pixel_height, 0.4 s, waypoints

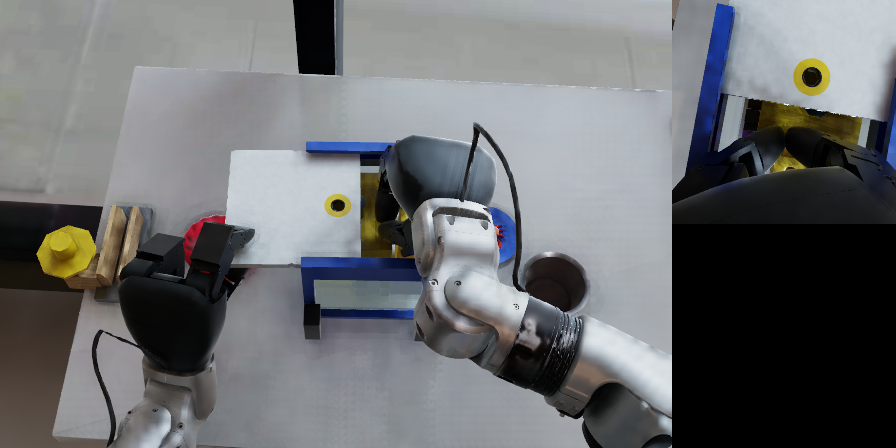R 47 642 357, -34 94 2, -16 -8 98, 0, tips -12 84 123, -13 90 118, -50 42 51. L -86 626 336, 36 16 92, 8 -99 14, 7, tips -8 69 117, -4 86 120, 41 35 57. Camera 773, -1 87 49, 100 1 0

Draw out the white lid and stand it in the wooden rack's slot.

R392225131t500500500i500500500 L194235148500502500493t500499500i500501500
